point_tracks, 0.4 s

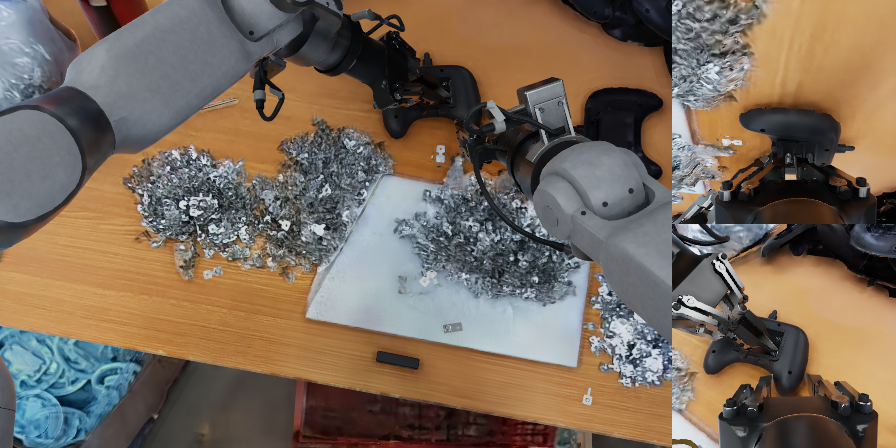R 165 -128 1116, -24 -33 91, 93 -35 12, 35. L 132 -153 1120, 73 23 65, -3 -93 37, 10. Camera 1038, 0 -30 -95
0: (513.4, 143.7, 1.007)
1: (451.1, 126.3, 1.113)
2: (492.7, 110.9, 1.119)
10: (376.1, 64.8, 1.042)
11: (443.8, 87.7, 1.125)
12: (445.7, 109.1, 1.114)

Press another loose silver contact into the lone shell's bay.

0: (514.6, 143.6, 1.007)
1: (455.3, 124.9, 1.113)
2: (492.2, 111.3, 1.119)
10: (372.2, 64.9, 1.043)
11: (439.0, 87.5, 1.128)
12: (441.0, 110.1, 1.116)
